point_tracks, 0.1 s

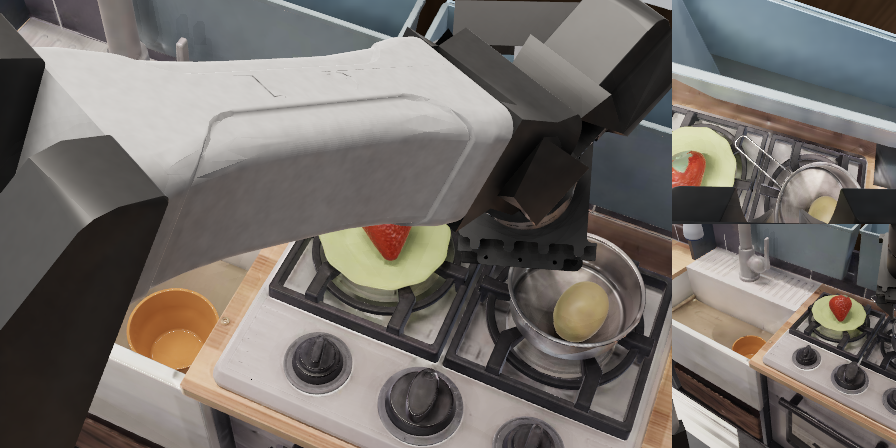R 127 22 660, 22 4 98, 97 7 -22, 21. Camera 631, 0 -58 -81
0: (518.2, 255.8, 0.543)
1: (493.3, 254.7, 0.664)
2: (555.8, 259.4, 0.655)

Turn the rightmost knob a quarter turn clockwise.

0: (522.9, 292.2, 0.495)
1: (500.0, 301.5, 0.616)
2: (566.8, 314.8, 0.605)
